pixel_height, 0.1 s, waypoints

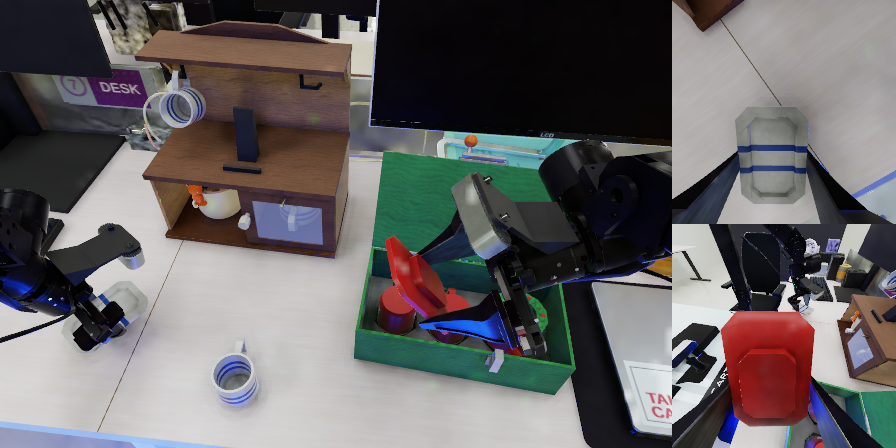R 90 376 266, -91 40 -6, -7 0 100, 70. L -325 558 353, 19 95 26, 75 4 -66, 70. Camera 607, 0 72 69, 100 0 0

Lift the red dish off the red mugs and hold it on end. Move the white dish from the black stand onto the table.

R426291231500500499490 L102321042495502502490
